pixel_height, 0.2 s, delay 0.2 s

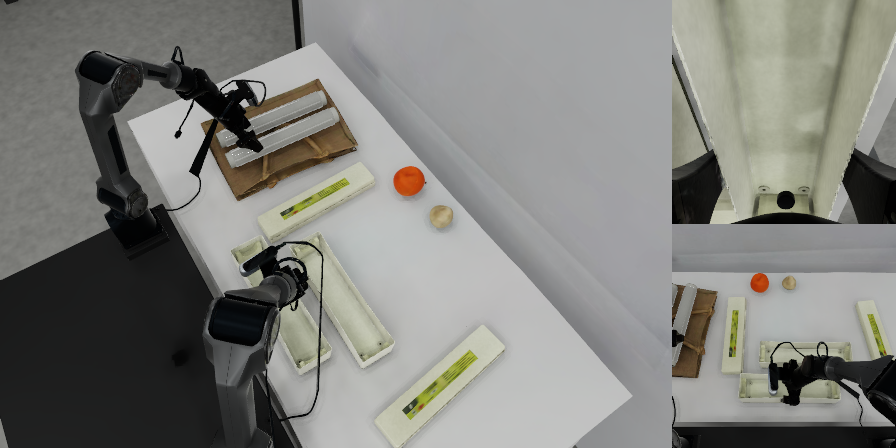R -145 1092 465, -21 92 33, -85 0 -53, 82. L -227 1027 890, 48 88 6, -41 16 90, 99. Camera 1157, 0 86 51, 100 0 0

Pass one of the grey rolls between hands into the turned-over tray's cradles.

R275294064499500500459 L252136130500500500496
